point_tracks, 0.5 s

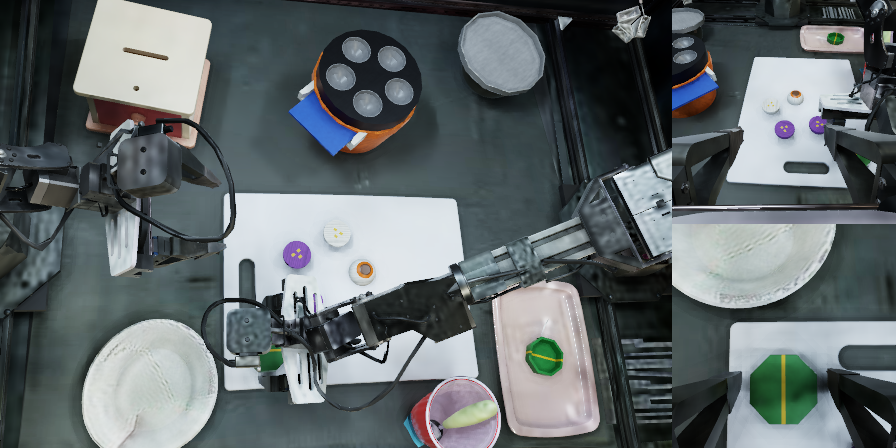R -95 165 817, -62 29 73, -6 -95 32, 65. L -136 -10 680, 73 14 67, 10 95 -30, 67. Camera 854, 23 -31 -92
0: (318.3, 335.6, 0.729)
1: (264.6, 383.1, 0.803)
2: (262.9, 317.4, 0.830)
10: (104.1, 196.3, 0.600)
11: (213.1, 252.7, 0.667)
12: (210.0, 178.0, 0.693)

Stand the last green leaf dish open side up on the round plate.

0: (319.1, 337.6, 0.723)
1: (263.3, 376.0, 0.799)
2: (261.9, 329.2, 0.818)
10: (107.5, 199.7, 0.598)
11: (215.4, 258.7, 0.664)
12: (215.0, 182.4, 0.690)
